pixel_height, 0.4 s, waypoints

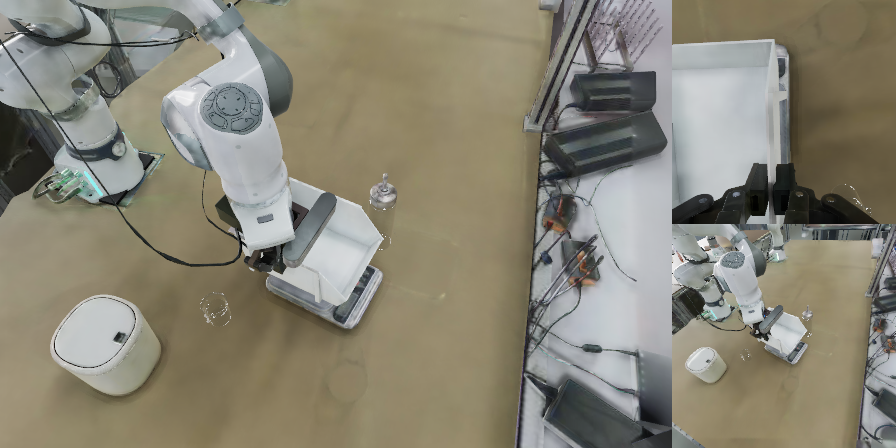R -99 679 447, 5 99 10, -48 11 -87, 3. Camera 836, -1 79 61, 100 1 0

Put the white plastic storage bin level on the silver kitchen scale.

R285264152500500500497
